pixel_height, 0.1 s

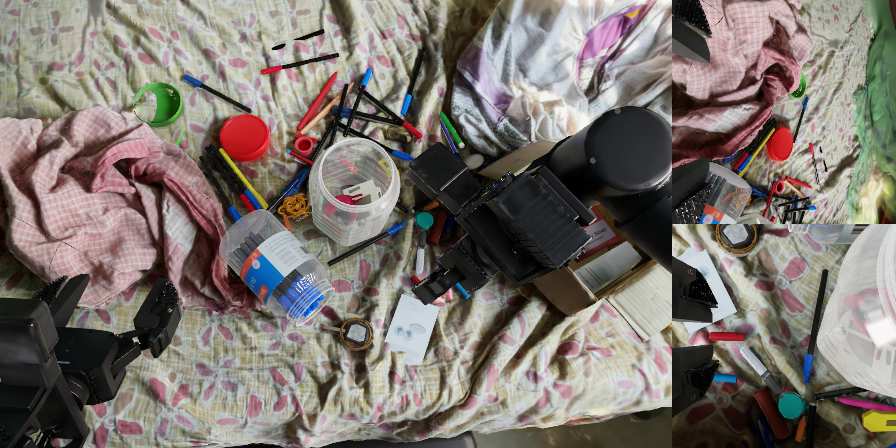R 142 685 151, -21 98 -2, 74 17 65, 21. L -249 582 137, 4 57 82, 100 1 -5, 82. Camera 753, 0 95 32, 100 0 0

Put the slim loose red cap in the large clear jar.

R432281065497498499499
